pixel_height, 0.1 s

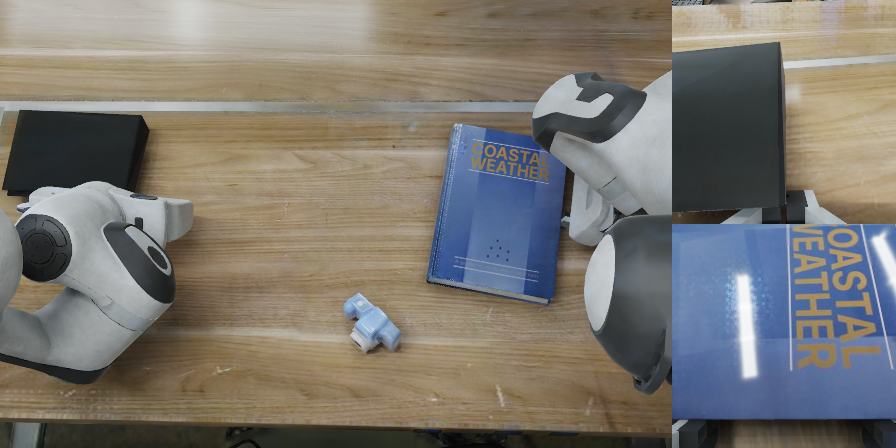R 327 1022 538, -29 96 5, 21 1 98, 78. L -281 997 507, 7 80 60, 99 0 -11, 3. Camera 1040, 0 90 43, 100 0 0

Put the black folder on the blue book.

L122194069500500500497
